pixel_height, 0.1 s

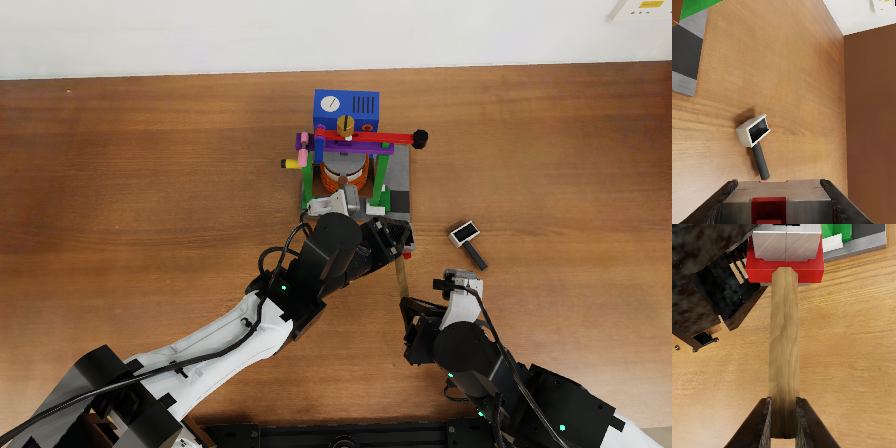R 113 631 125, -40 62 67, 86 50 6, 13. L 98 637 243, 71 44 55, 50 -86 4, 42. Camera 787, 1 93 37, 100 -1 0

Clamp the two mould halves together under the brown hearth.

R410305156500500500487 L396233150499501500458
